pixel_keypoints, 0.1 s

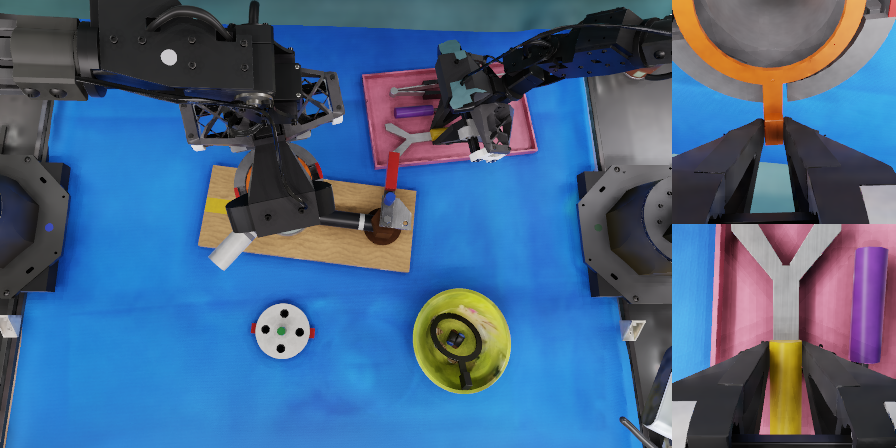R 159 -140 698, -51 27 82, -17 -96 21, 16. L -77 -109 515, -9 0 100, -97 21 -9, 9. Camera 668, 3 -21 -98

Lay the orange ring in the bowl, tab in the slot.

R665306500604374503601356498 L424316505423361504440356503
